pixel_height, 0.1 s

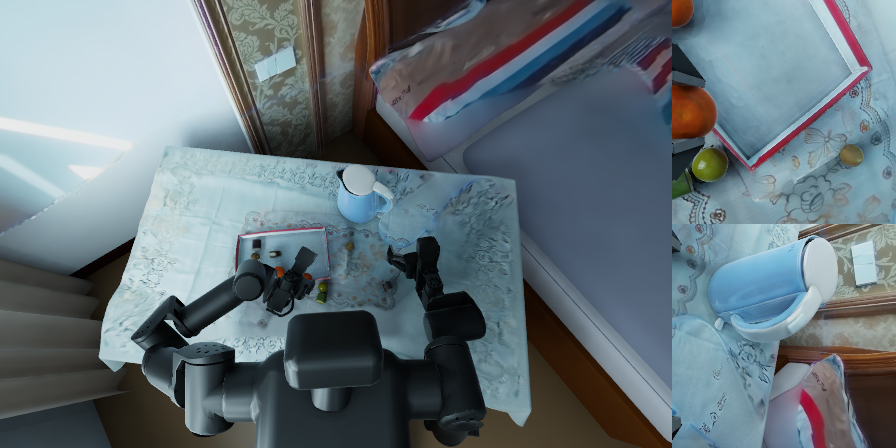R 202 999 304, -14 55 82, 99 1 17, 107. L -112 1141 220, 21 92 33, 85 0 -52, 36. Camera 1219, -1 94 34, 100 1 0

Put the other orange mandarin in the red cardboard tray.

L300272069500497501489
